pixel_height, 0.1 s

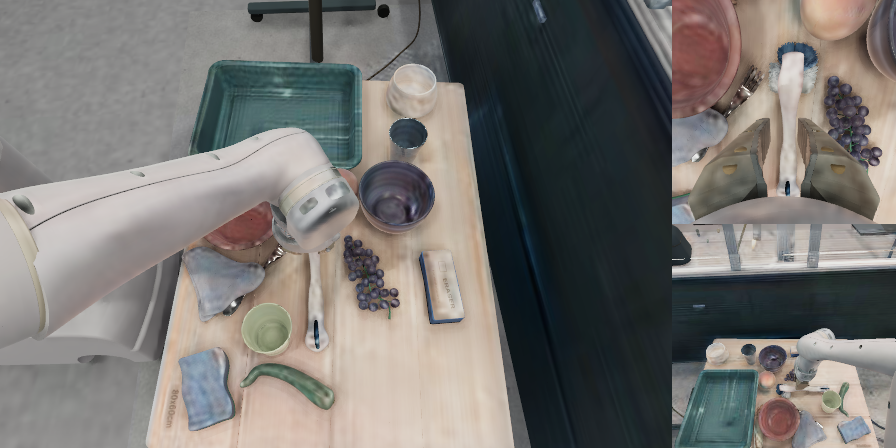R -42 670 295, -2 98 18, 100 1 5, 38. Camera 768, 0 89 45, 100 -1 0

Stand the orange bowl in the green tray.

R301221149501500499519
